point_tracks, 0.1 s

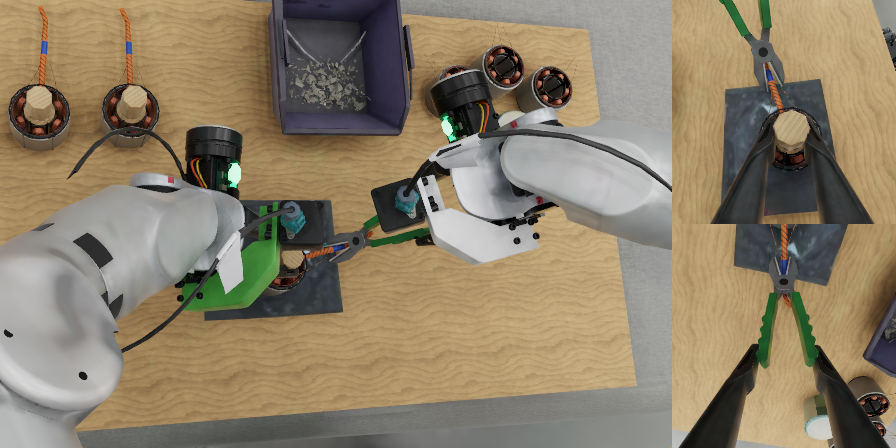R 64 -7 667, -47 24 85, -29 -95 11, 35. L -37 27 669, 56 19 81, -1 97 -22, 18. Camera 712, 32 -20 -93
0: (514.2, 170.5, 0.565)
1: (427.1, 248.3, 0.664)
2: (405.9, 182.4, 0.670)
10: (183.2, 230.7, 0.572)
11: (288.9, 282.0, 0.665)
12: (289.8, 234.7, 0.673)

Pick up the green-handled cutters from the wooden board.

0: (514.2, 170.7, 0.564)
1: (426.5, 246.7, 0.664)
2: (406.3, 183.6, 0.669)
10: (181.9, 232.6, 0.573)
11: (286.1, 276.5, 0.668)
12: (286.8, 243.9, 0.674)
